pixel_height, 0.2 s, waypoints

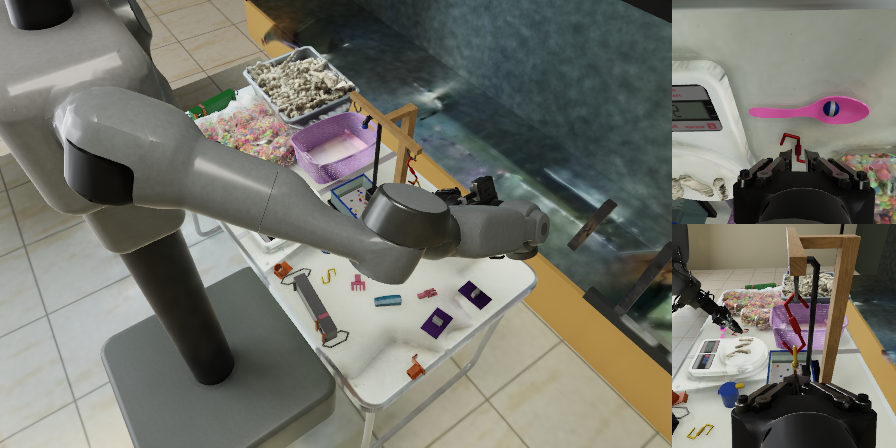R 186 815 754, -48 51 71, 83 -1 56, 4. L -234 1049 1023, 51 77 39, -60 0 80, 18. Camera 1059, 0 77 63, 100 0 0

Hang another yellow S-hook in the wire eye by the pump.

R415193250500500500496 L261183010500500500501
